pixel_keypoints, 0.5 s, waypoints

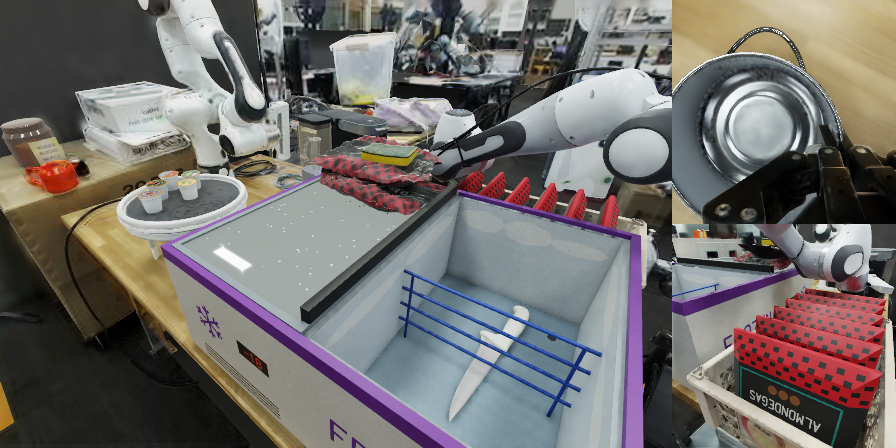R 303 -42 1084, -5 72 69, 98 18 -12, 5. Camera 553, -1 -87 -50

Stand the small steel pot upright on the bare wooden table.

R598443508586484507591486509
